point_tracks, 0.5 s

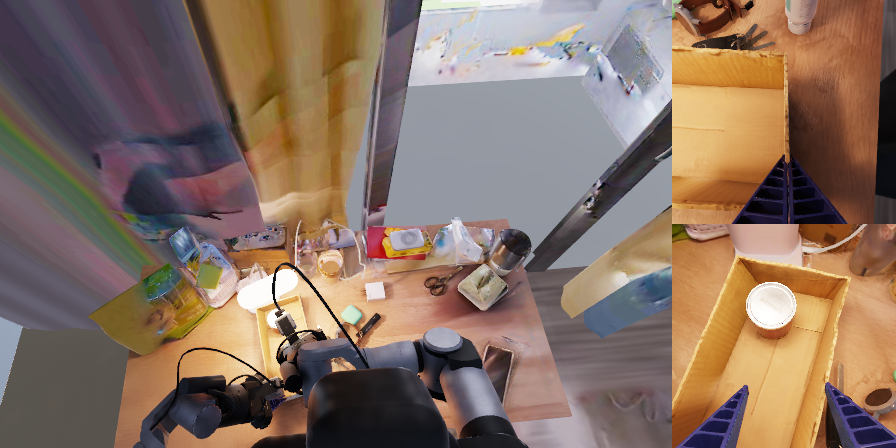R -107 312 1134, -28 -3 96, 83 -50 23, 68. L -137 452 1092, 63 20 75, 30 83 -47, 3. Camera 1235, -2 -49 -87
0: (306.0, 354.3, 1.019)
1: (282.4, 349.1, 1.124)
2: (310.2, 330.8, 1.144)
10: (246.9, 403.3, 1.002)
11: (284.4, 402.6, 1.086)
12: (282.3, 393.4, 1.097)

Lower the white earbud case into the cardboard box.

0: (315.5, 348.5, 1.016)
1: (298.1, 338.8, 1.132)
2: (330.0, 331.4, 1.139)
10: (246.9, 403.4, 1.002)
11: (284.2, 402.0, 1.087)
12: (282.4, 394.1, 1.096)
